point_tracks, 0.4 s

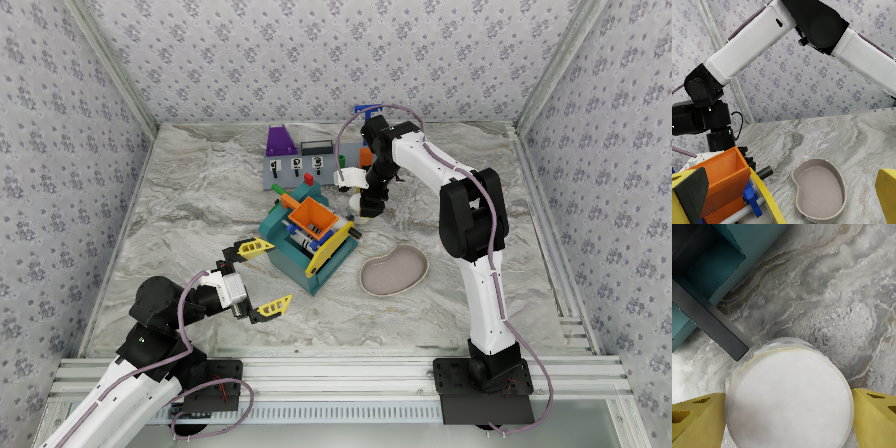R 66 -57 947, -33 51 80, -10 -86 51, 61. L -102 85 639, 93 -35 11, 36 91 -21, 85. Camera 855, -1 -50 -86
0: (381.6, 173.2, 0.852)
1: (363.6, 215.0, 0.926)
2: (359.5, 189.1, 0.967)
10: (211.3, 298.3, 0.627)
11: (287.9, 301.6, 0.628)
12: (267.9, 245.2, 0.650)

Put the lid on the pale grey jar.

0: (381.4, 173.9, 0.854)
1: (362.7, 209.8, 0.938)
2: (360.3, 195.4, 0.961)
10: (211.3, 298.4, 0.627)
11: (287.9, 301.8, 0.628)
12: (267.9, 245.0, 0.650)
